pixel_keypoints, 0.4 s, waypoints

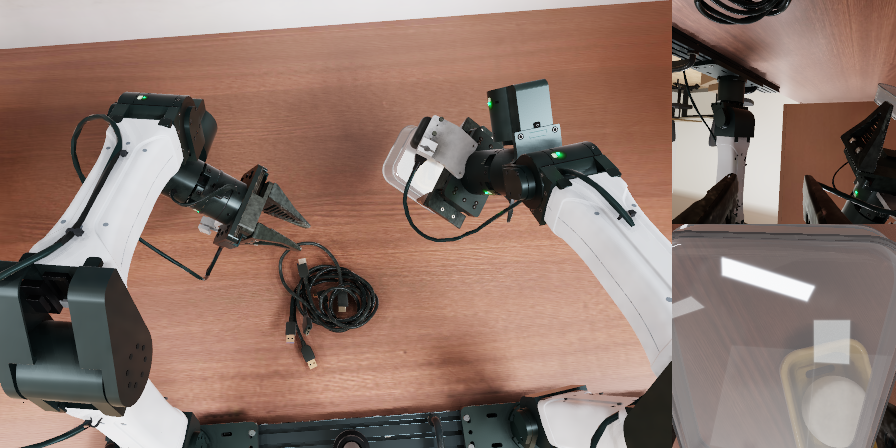R 152 -74 709, -39 -8 92, 46 -88 12, 90. L -54 13 629, 81 43 39, 32 -89 33, 28. Camera 786, 0 -32 -95

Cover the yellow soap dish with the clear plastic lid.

R661349568624434568638342570 L374449512462485514449537510
